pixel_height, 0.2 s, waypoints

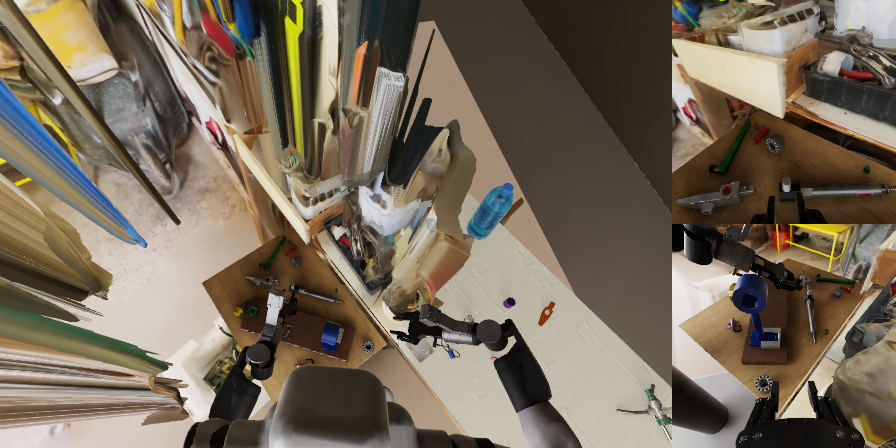R 182 1109 266, -82 53 21, 27 3 96, 32. L -140 1190 382, 19 50 85, 97 6 -25, 24. Camera 1202, 1 88 47, 100 -1 0

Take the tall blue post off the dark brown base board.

R384327078501488501499 L288294012500500500499
